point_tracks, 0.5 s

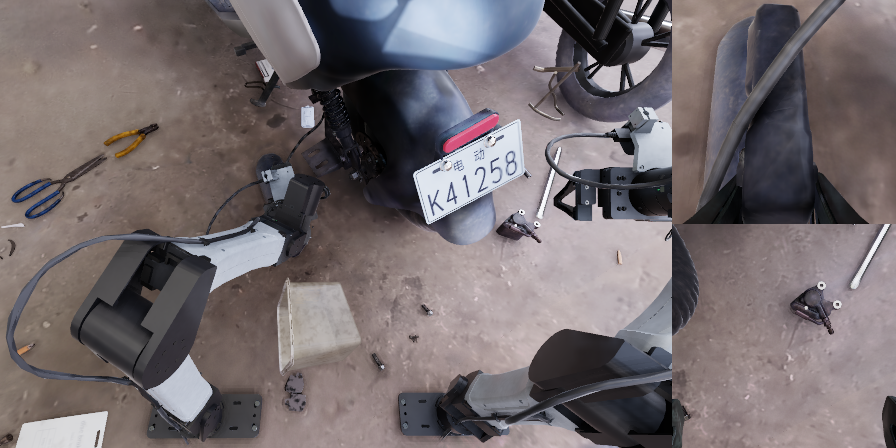R 391 -36 491, -2 2 100, 100 1 2, 98. L -111 -59 757, -20 -40 89, 95 -31 7, 33. Camera 710, 1 -51 -86
0: (678.9, 190.4, 0.371)
1: (555.1, 199.9, 0.490)
2: (631.6, 200.4, 0.492)
10: (292.4, 218.4, 0.649)
11: (299.3, 195.3, 0.758)
12: (277.7, 202.1, 0.755)

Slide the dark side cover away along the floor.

10: (274.1, 206.6, 0.659)
11: (282.2, 186.4, 0.767)
12: (269.8, 189.6, 0.767)
